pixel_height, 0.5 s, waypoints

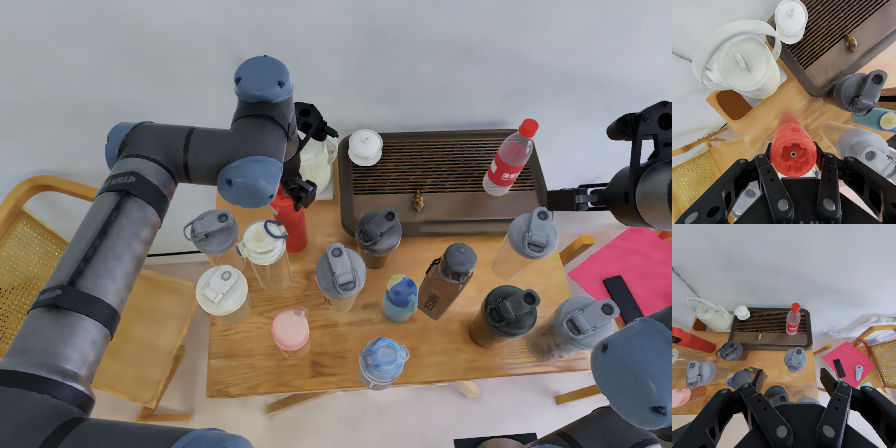R 354 579 336, -2 87 49, 100 -1 7, 88. L -96 771 446, 0 100 0, 81 0 -58, 63. Camera 997, 0 89 45, 100 0 0

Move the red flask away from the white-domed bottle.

L301205224500502500460
